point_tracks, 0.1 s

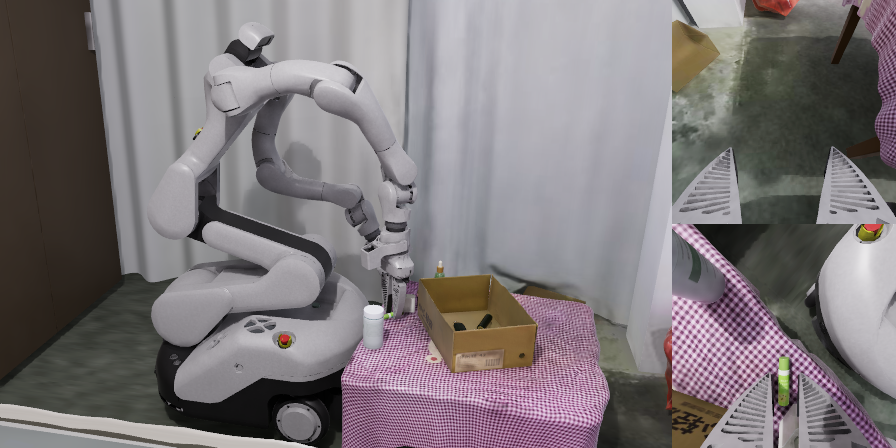R 153 236 1862, 0 94 34, -49 -30 82, 32. L 245 248 2301, 49 85 19, -25 35 -90, 119. Base. Camera 878, 0 -94 -34
0: (394.0, 270.6, 1.820)
1: (398.1, 315.1, 1.840)
2: (387.4, 307.3, 1.883)
10: (392.2, 268.0, 2.278)
11: (406.0, 307.5, 2.238)
12: (412.4, 289.0, 2.363)
base: (0.000, 0.000, 0.000)

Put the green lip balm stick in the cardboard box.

0: (393.6, 271.1, 1.820)
1: (397.2, 315.2, 1.842)
2: (387.5, 308.1, 1.881)
10: (392.2, 268.0, 2.278)
11: (405.9, 307.5, 2.238)
12: (412.3, 289.0, 2.363)
